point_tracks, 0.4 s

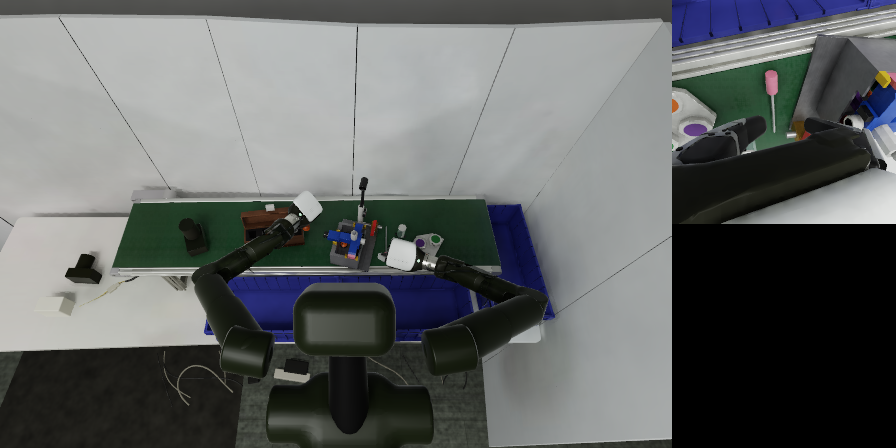R 189 110 1264, -15 1 99, -97 -17 -15, 34, tips -6 121 172, -8 173 177, -15 118 112, -34 121 109, -54 124 107. L -112 -18 1321, -23 22 95, 74 -59 32, 10, tips 5 135 164, 7 167 168, 20 125 109, 38 127 108, 58 129 106. Camera 1270, -2 -51 -86
0: (403.2, 259.2, 1.146)
1: (399.0, 257.5, 1.268)
2: (384.1, 255.0, 1.260)
3: (-0.006, 0.121, 0.172)
4: (-0.008, 0.173, 0.177)
5: (-0.015, 0.118, 0.112)
6: (-0.034, 0.121, 0.109)
7: (-0.054, 0.124, 0.107)
10: (310.2, 210.3, 1.207)
11: (307.9, 216.6, 1.326)
12: (301.4, 221.5, 1.316)
13: (0.005, 0.135, 0.164)
14: (0.007, 0.167, 0.168)
15: (0.020, 0.125, 0.109)
16: (0.038, 0.127, 0.108)
17: (0.058, 0.129, 0.106)

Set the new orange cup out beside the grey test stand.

0: (403.2, 259.3, 1.146)
1: (399.9, 257.6, 1.269)
2: (383.2, 254.8, 1.260)
4: (-0.008, 0.172, 0.177)
10: (323.2, 205.6, 1.241)
11: (319.0, 213.1, 1.358)
12: (314.9, 216.3, 1.352)
